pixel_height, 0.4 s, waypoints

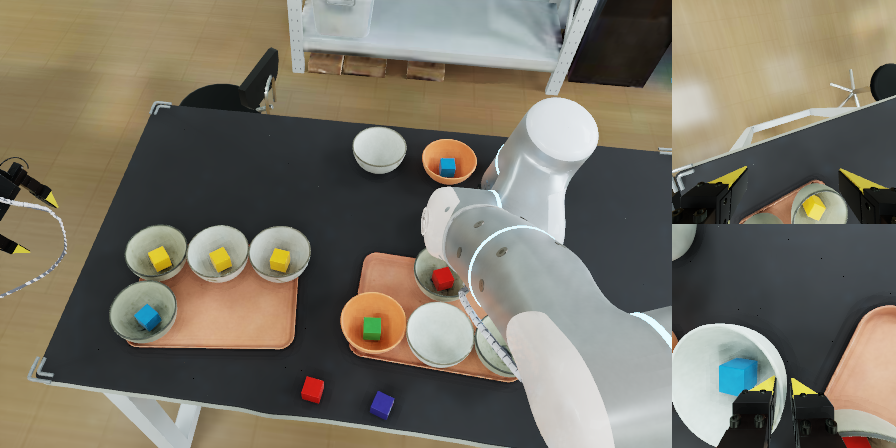R 257 888 601, -5 97 24, 21 25 -95, 9. L -503 766 542, 10 97 24, 37 -26 89, 84. Camera 940, 0 82 58, 100 0 0

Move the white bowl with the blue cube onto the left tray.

R472228083500500500491 L035225173500500500501
